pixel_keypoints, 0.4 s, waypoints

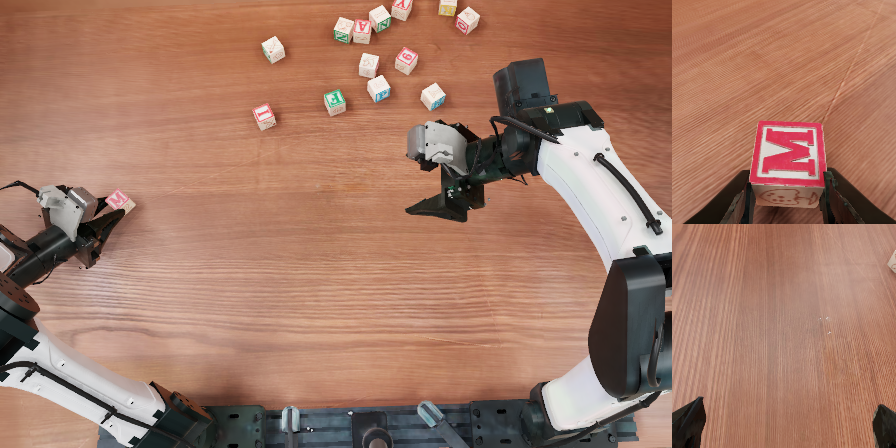R 112 -60 797, -74 19 64, 4 -94 33, 81. L -370 -24 935, 58 -54 61, 78 60 -20, 29. Camera 905, -3 -31 -95

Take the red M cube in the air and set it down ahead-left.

R657403500579488499579386501 L214549516282491517273481512
